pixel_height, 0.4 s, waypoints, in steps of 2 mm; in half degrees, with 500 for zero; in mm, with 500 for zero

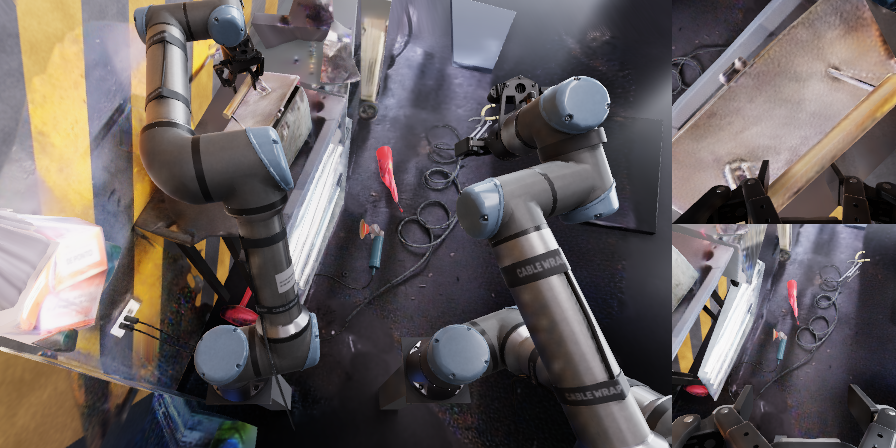R 324 615 528, -1 88 47, 100 0 2, 88. L -257 749 882, -1 100 -2, -88 -2 -47, 56. Camera 1900, 1 87 50, 100 -1 0

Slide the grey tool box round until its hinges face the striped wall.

L246092575501493499457
